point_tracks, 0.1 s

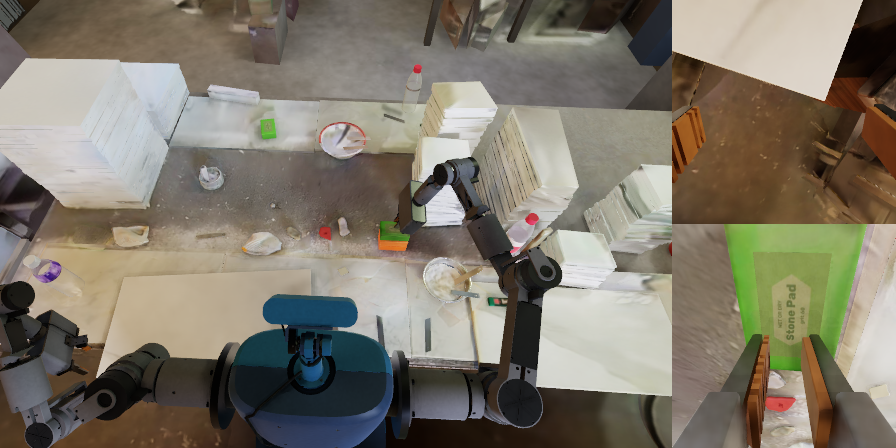R 198 -4 1141, -24 42 88, -5 90 -44, 14. L -686 368 963, 24 67 70, 38 60 -70, 68. Camera 1084, 1 -53 -85
0: (413.6, 205.8, 1.036)
1: (397.3, 218.3, 1.149)
2: (397.6, 227.6, 1.134)
10: (48.9, 339.7, 0.879)
11: (82.5, 373.5, 0.933)
12: (86.3, 345.4, 0.994)

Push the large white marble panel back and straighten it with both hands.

0: (407.3, 207.6, 1.035)
1: (391.4, 220.2, 1.147)
2: (392.6, 229.3, 1.133)
